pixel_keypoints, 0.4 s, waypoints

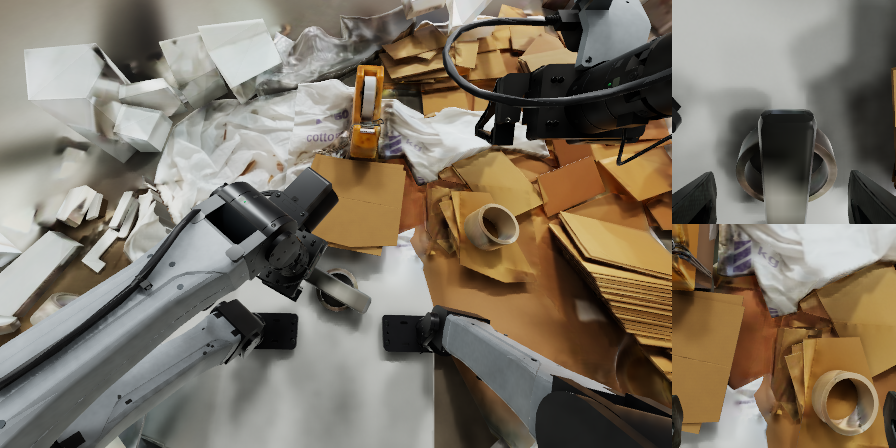R 240 -126 305, 0 -15 99, 100 -1 0, 98. L -61 89 456, 11 39 92, 47 -83 30, 64. Camera 561, -1 -32 -95

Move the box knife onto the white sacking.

L461554646485551608467599618
